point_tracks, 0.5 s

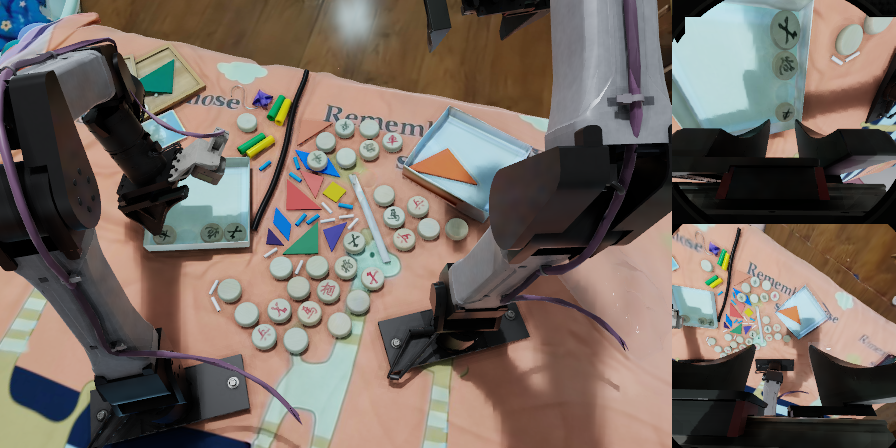R 154 -226 555, -10 0 100, 98 -20 9, 87. L -276 -9 746, 29 65 70, 8 71 -70, 40. Camera 716, 0 -44 -90
0: (516.5, -21.0, 0.436)
1: (424.1, 38.7, 0.550)
2: (510.8, 24.0, 0.560)
10: (113.6, 161.2, 0.662)
11: (156.9, 231.9, 0.725)
12: (163.7, 205.1, 0.767)

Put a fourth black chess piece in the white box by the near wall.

0: (516.5, -21.0, 0.436)
1: (424.1, 38.6, 0.550)
2: (510.8, 23.9, 0.560)
10: (133.6, 150.5, 0.616)
11: (179.5, 220.2, 0.694)
12: (185.5, 188.9, 0.728)
